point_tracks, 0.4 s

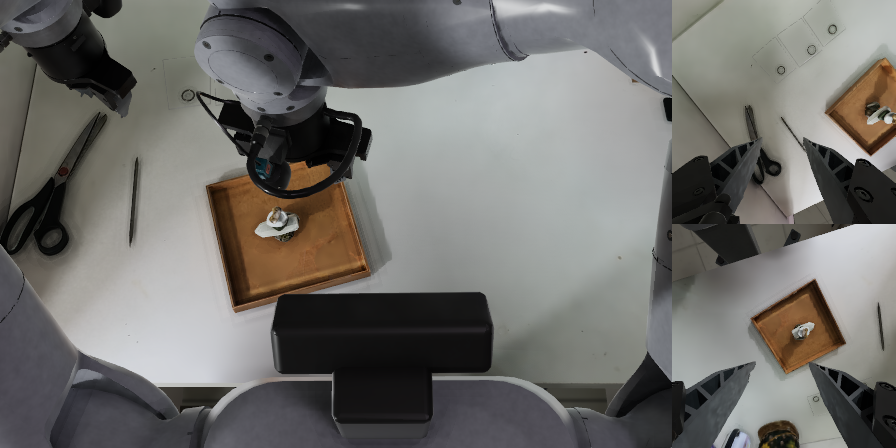R -31 -54 791, 7 38 92, -96 -23 17, 60. L -258 -131 853, 7 38 92, 83 49 -27, 48. Camera 856, -7 -38 -92
0: (291.0, 110.0, 0.680)
1: (343.2, 179.2, 0.784)
2: (269.0, 162.4, 0.797)
10: (58.3, 40.1, 0.742)
11: (125.6, 119.4, 0.844)
12: (79.2, 91.5, 0.862)

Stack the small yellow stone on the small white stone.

done
